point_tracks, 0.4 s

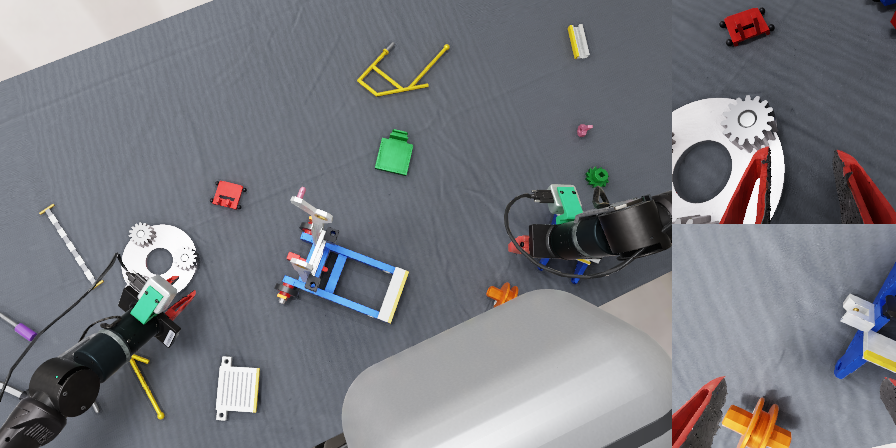R 342 42 848, -10 12 99, 99 1 10, 85. L -263 112 854, 43 -46 78, 78 62 -7, 30. Camera 923, 0 -23 -97
0: (581.5, 242.6, 0.730)
1: (509.8, 248.4, 0.843)
2: (569.5, 249.0, 0.854)
10: (126.7, 334.9, 0.761)
11: (191.6, 299.8, 0.852)
12: (169.0, 281.1, 0.856)

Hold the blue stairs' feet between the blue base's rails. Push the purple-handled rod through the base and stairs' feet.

0: (587.6, 242.4, 0.726)
1: (514.8, 247.4, 0.840)
2: (575.8, 249.9, 0.850)
10: (119.7, 338.7, 0.758)
11: (183.6, 301.0, 0.851)
12: (160.1, 283.2, 0.853)
